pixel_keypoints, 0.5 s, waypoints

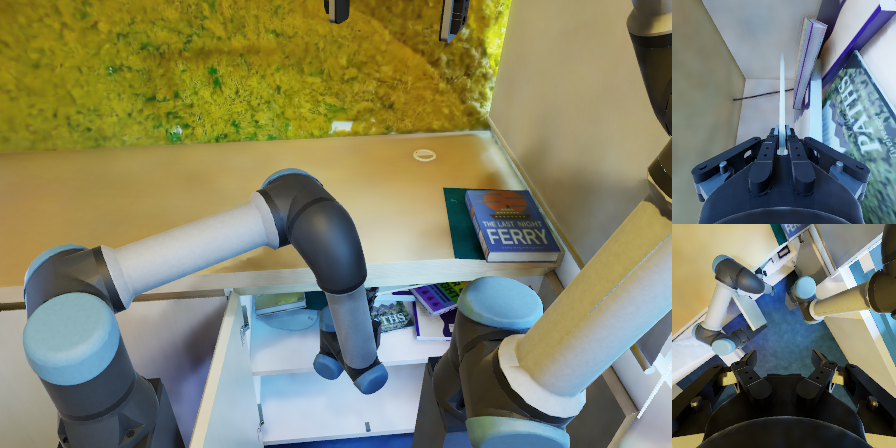R 43 -156 398, 0 79 61, 87 30 -39, 85. L 108 198 1485, 45 -54 71, 0 79 61, 8. Camera 1183, 0 -79 -61

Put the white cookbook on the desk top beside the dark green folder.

R567065500 L528709350541657363541648365
